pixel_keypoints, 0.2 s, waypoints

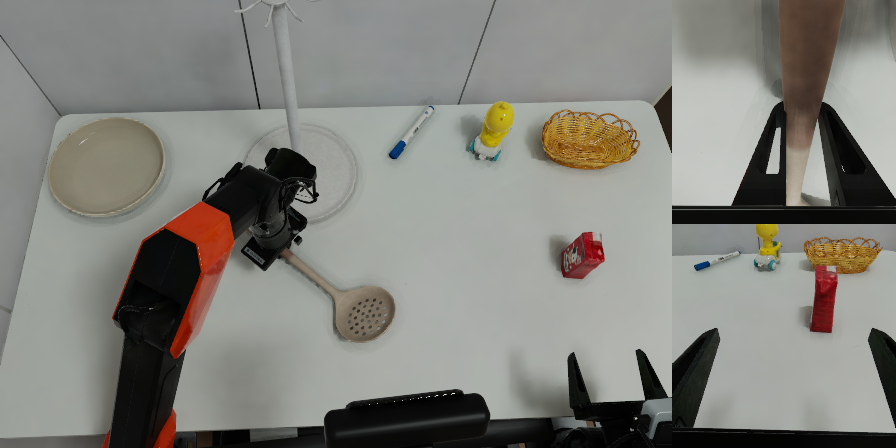R 374 189 730, -5 -89 44, 100 -3 6, 90. L -91 46 902, 6 37 93, 62 -74 25, 19. Camera 854, 1 -44 -90

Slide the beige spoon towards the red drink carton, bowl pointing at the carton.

L456511495470533496462552500
